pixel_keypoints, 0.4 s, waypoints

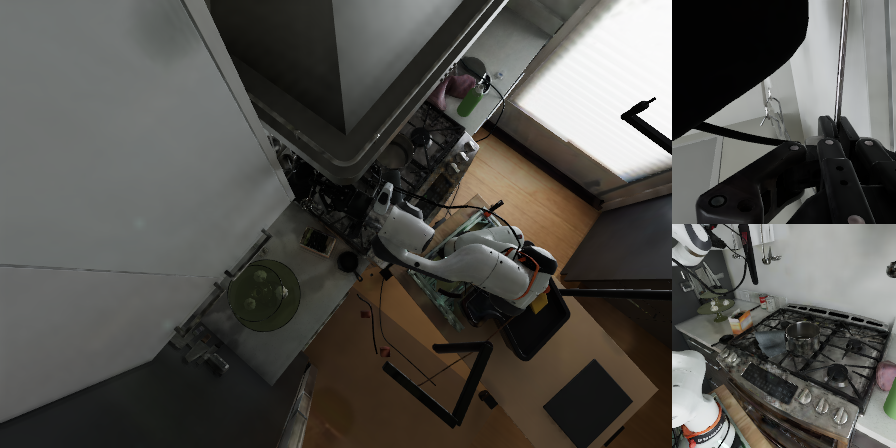R -58 -115 895, -87 -49 7, -47 80 -36, 7. Camera 1503, 0 -18 -98

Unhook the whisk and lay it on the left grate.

R519471498482436498478444502
